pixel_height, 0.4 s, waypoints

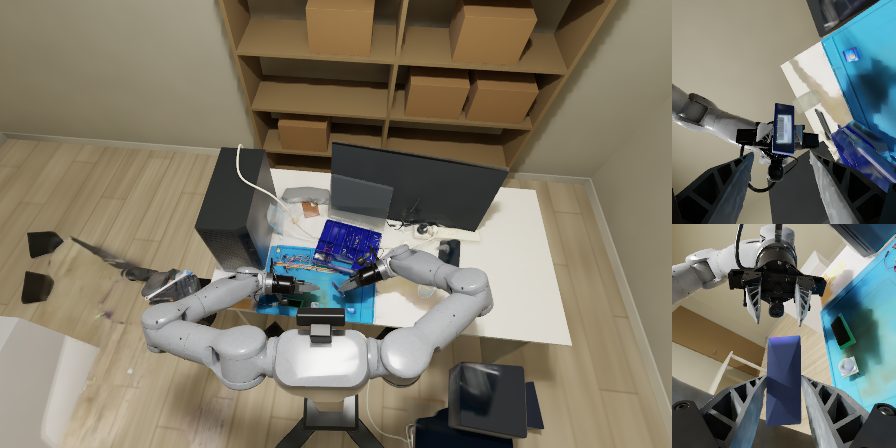R 7 1186 459, -91 24 -35, 0 83 56, 24. L -76 1175 464, 99 10 -4, -6 88 48, 43. Camera 1329, -1 85 52, 100 1 0

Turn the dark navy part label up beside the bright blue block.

R340288145498499504476 L318286155508504498499
